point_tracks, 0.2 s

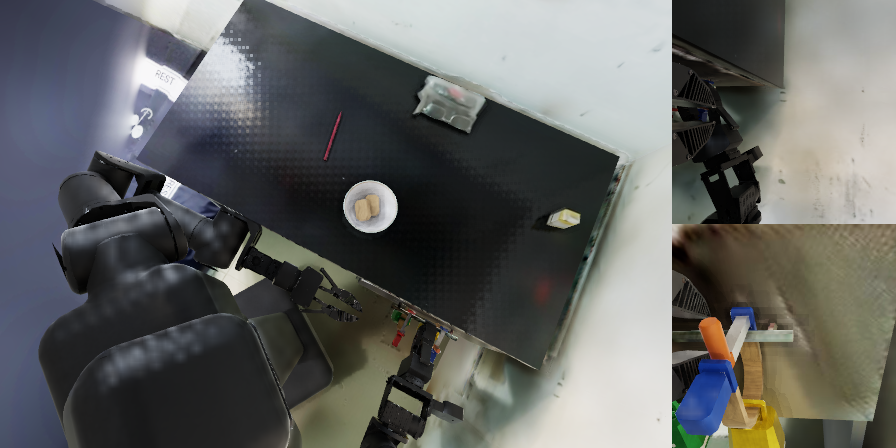R 236 270 894, 41 -66 63, -23 60 77, 27. L 40 191 744, 88 47 4, -46 87 -19, 12. Camera 808, 0 -21 -98
0: (414.8, 371.1, 0.819)
1: (430.9, 324.7, 0.876)
2: (423.2, 331.3, 0.912)
10: (305.7, 286.6, 0.740)
11: (351.4, 319.5, 0.741)
12: (358.1, 305.7, 0.747)

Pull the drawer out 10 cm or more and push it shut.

0: (415.0, 368.3, 0.824)
1: (430.1, 323.1, 0.885)
2: (424.0, 328.3, 0.914)
10: (305.7, 286.6, 0.740)
11: (351.4, 319.5, 0.741)
12: (358.2, 305.7, 0.747)
